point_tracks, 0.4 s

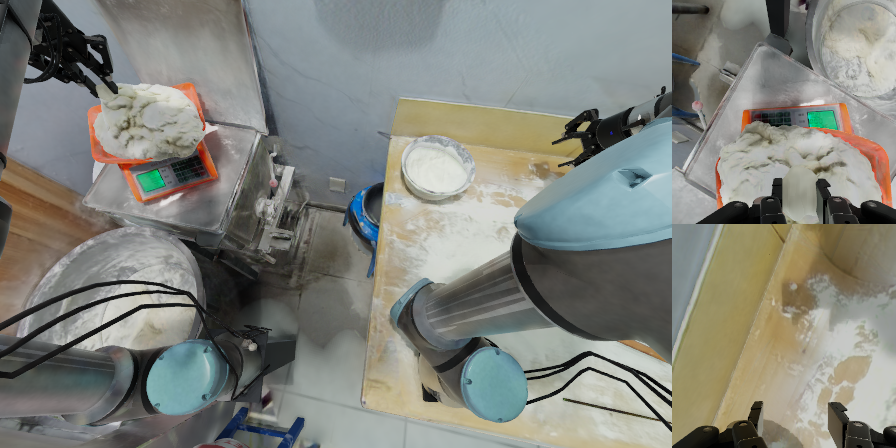R 568 -179 676, -7 6 100, 23 97 -4, 54. L -483 -283 559, 2 38 92, -95 30 -11, 29. Camera 767, -2 -38 -92
0: (614.2, 134.4, 0.556)
1: (557.8, 138.9, 0.678)
2: (565.6, 167.3, 0.674)
10: (44.8, 26.6, 0.448)
11: (91.4, 90.8, 0.556)
12: (115.7, 85.1, 0.561)

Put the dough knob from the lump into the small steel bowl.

0: (614.1, 134.5, 0.557)
1: (557.8, 139.0, 0.678)
2: (565.5, 167.3, 0.675)
10: (42.7, 24.8, 0.441)
11: (97.6, 88.4, 0.550)
12: (107.8, 86.0, 0.552)
